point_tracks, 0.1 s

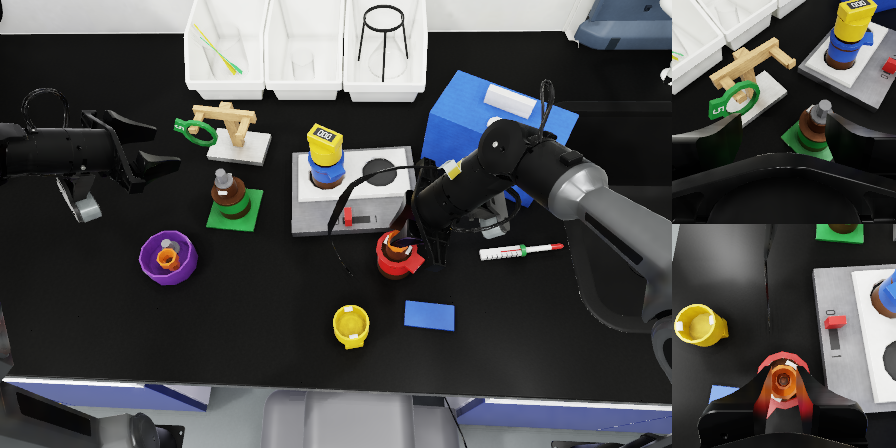R 93 13 660, -46 42 78, 3 -88 48, 21. L -267 -113 682, 64 -14 75, 62 68 -40, 70. Camera 697, -4 -48 -87
0: (454.9, 194.5, 0.566)
1: (400.5, 245.7, 0.650)
2: (399.3, 220.5, 0.670)
10: (72.7, 150.9, 0.591)
11: (173.0, 168.0, 0.664)
12: (145.3, 131.0, 0.700)

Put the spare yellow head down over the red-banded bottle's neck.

0: (455.8, 193.3, 0.564)
1: (401.1, 245.1, 0.648)
2: (399.9, 219.4, 0.668)
10: (118.6, 151.1, 0.589)
11: (212.2, 184.1, 0.656)
12: (192.5, 138.1, 0.695)
